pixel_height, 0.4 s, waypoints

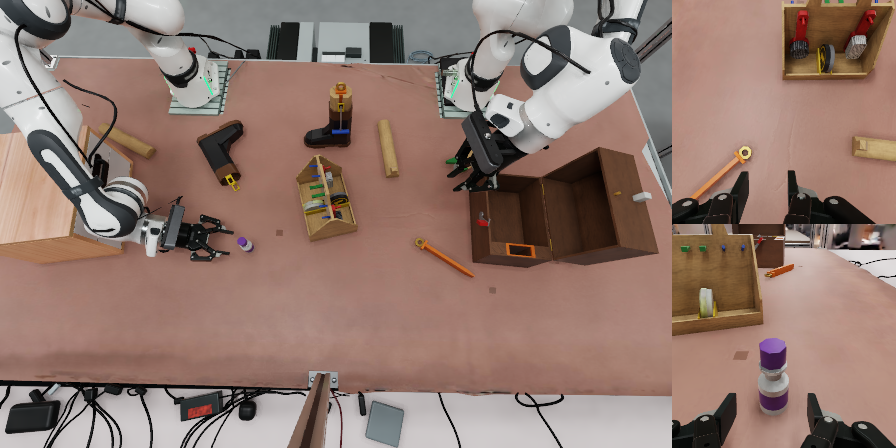R -330 879 239, 90 42 -7, -7 -1 -100, 63. L 295 651 334, -36 93 -8, -22 0 97, 36. Camera 936, 0 95 32, 100 0 0

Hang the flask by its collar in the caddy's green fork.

R240246028502501500501 L456181285501499500499
